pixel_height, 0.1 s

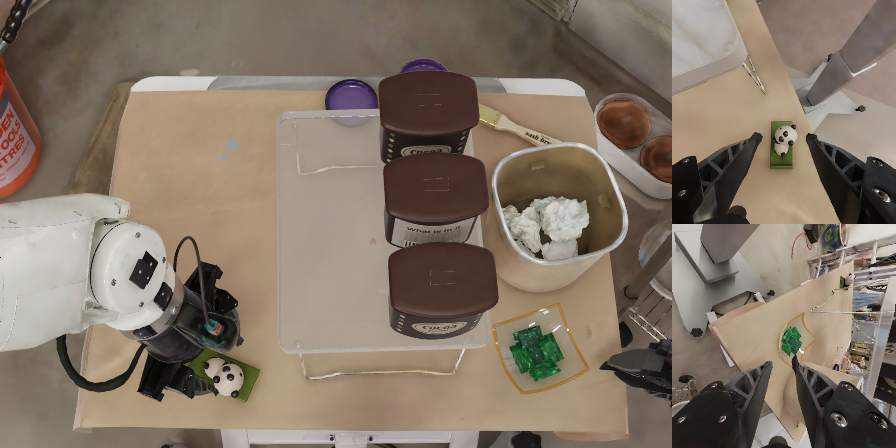R 315 985 237, -62 72 30, -65 -69 31, 23. L -132 964 242, 32 94 -13, -38 0 -92, 60. Camera 1054, 0 92 39, 100 0 0

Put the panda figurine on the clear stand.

R617370069500500500499 L217363088500500500499
